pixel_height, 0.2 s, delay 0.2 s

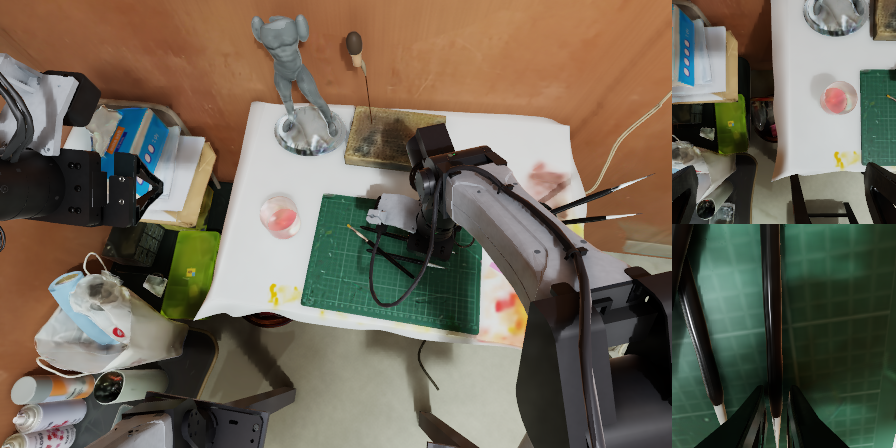R 112 618 203, -1 100 1, 31 0 95, 16. L -275 337 188, 7 88 47, 99 0 -15, 98. Camera 638, -7 93 36, 100 8 0

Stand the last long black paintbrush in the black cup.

R426243016499500500499 L111183301
